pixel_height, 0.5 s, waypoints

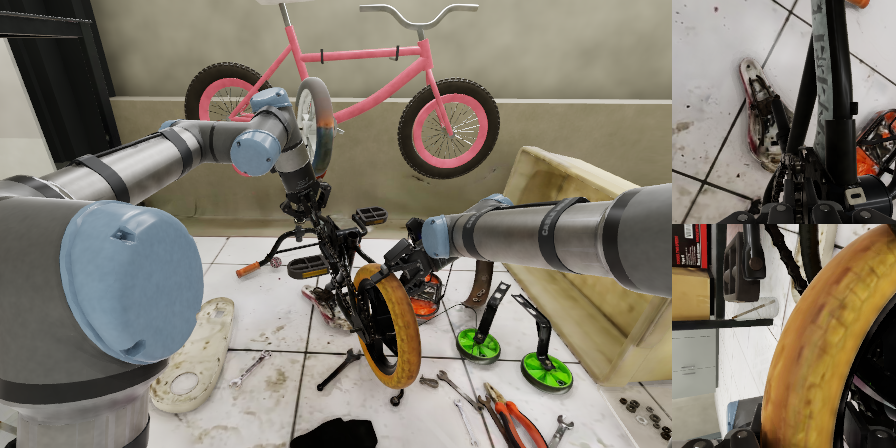R 92 440 578, -85 42 -32, 40 91 15, 54. L -53 380 767, 25 95 21, 86 -31 40, 9. Camera 705, 0 45 89, 100 0 0

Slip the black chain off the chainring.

R380287266500500500460 L308229314502500493491
